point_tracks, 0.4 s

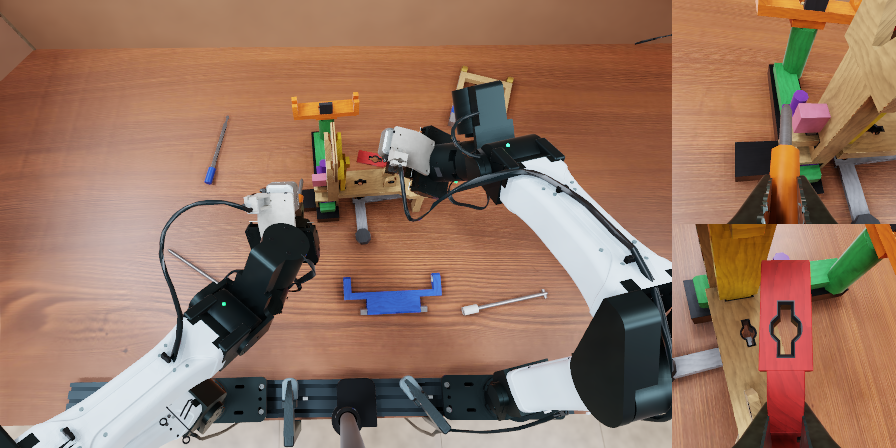R 106 -98 707, -57 -6 82, 20 -98 6, 13. L -65 -23 675, 16 -64 75, 98 2 -19, 13. Camera 787, 0 -31 -95
0: (454.7, 162.2, 0.608)
1: (396.4, 176.0, 0.706)
2: (400.2, 157.0, 0.708)
10: (276.3, 262.6, 0.586)
11: (305.8, 210.2, 0.672)
12: (286.3, 209.9, 0.679)

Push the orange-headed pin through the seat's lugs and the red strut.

0: (454.8, 162.1, 0.608)
1: (397.3, 172.3, 0.706)
2: (399.6, 160.6, 0.707)
10: (294.8, 296.5, 0.528)
11: (320.3, 224.9, 0.601)
12: (308.0, 227.2, 0.610)
